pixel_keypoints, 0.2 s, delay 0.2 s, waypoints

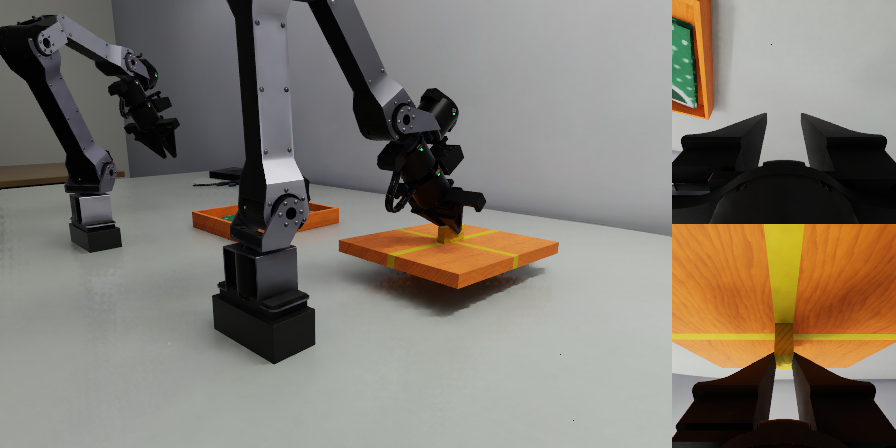R 196 5 752, 52 61 60, -66 -16 74, 14. L -429 -179 1146, 29 75 60, -89 -2 45, 33. Camera 260, 0 -97 -23

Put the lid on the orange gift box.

R532409598567475601559472585 L308333499325395501342394498
